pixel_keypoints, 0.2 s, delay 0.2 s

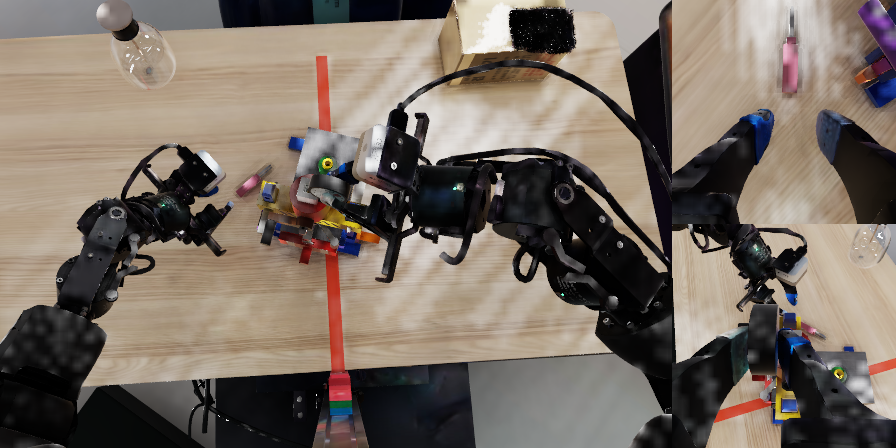R -7 -36 483, -85 -10 52, 26 -94 23, 14. L -175 -40 723, 43 -24 87, 68 72 -14, 29. Camera 750, 1 -22 -98

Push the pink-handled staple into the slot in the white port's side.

R587428527472426508477399501 L328487499396480500375442500
